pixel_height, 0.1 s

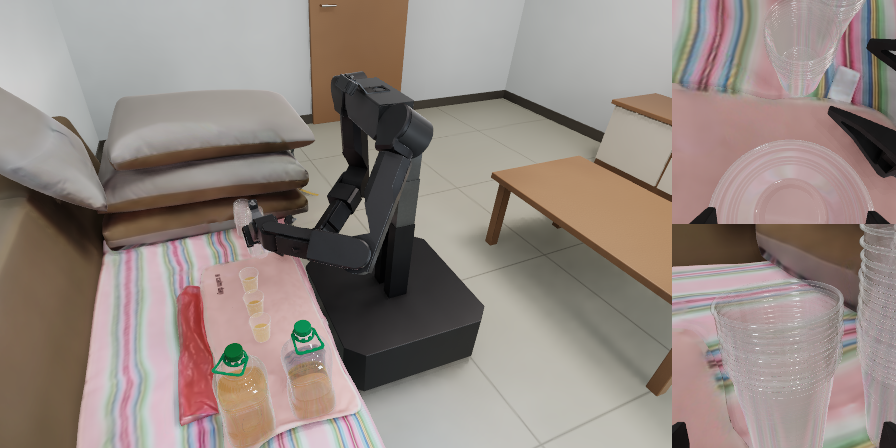R -251 944 1276, -99 6 8, 8 -1 100, 79. L -259 828 1133, -29 71 64, 90 -3 43, 58. Base. Camera 1018, 0 56 83, 100 0 0

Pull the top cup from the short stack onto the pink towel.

R275232097503493495506 L263247176499484500499 B500500500
